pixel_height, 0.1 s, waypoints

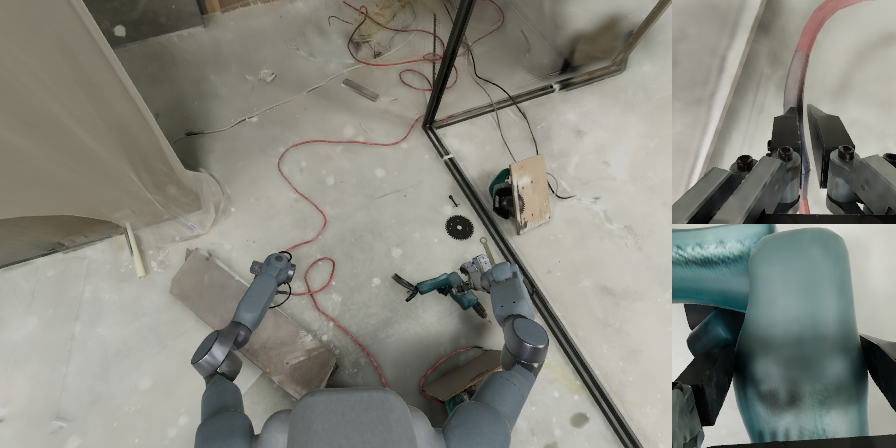R 476 1470 450, -24 96 16, 89 15 44, 75. L -246 1479 446, -17 98 4, 25 0 97, 8. Camera 1524, 0 90 45, 100 0 0

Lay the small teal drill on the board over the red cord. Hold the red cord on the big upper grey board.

R457285060502501500459 L275289046501500500492
